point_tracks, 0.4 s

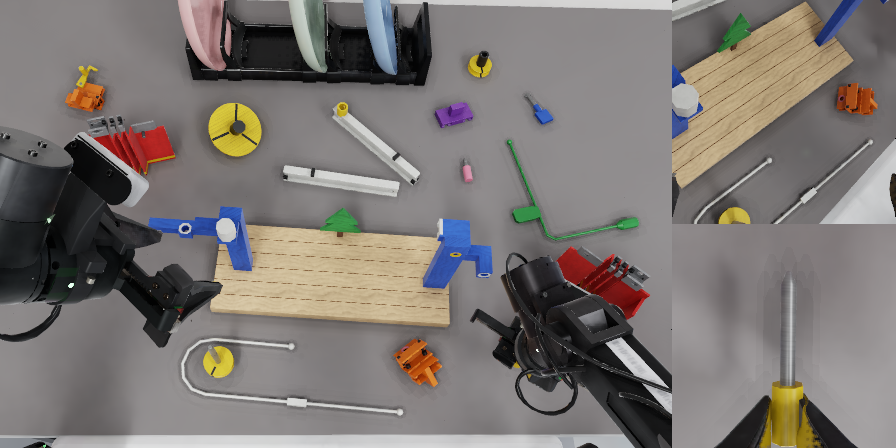R 246 181 818, 4 29 96, 83 52 -20, 11. L -142 36 555, 54 5 84, 72 50 -48, 86. Camera 853, 4 -42 -91
0: (545.1, 351.1, 0.703)
1: (509.3, 352.5, 0.821)
2: (530.2, 365.8, 0.815)
10: (57.3, 264.6, 0.453)
11: (215.3, 296.0, 0.529)
12: (146.0, 233.8, 0.580)

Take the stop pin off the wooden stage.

0: (540.0, 353.5, 0.722)
1: (510.4, 355.5, 0.839)
2: (523.2, 364.0, 0.835)
10: (57.4, 264.8, 0.453)
11: (215.4, 296.1, 0.529)
12: (146.2, 233.9, 0.580)
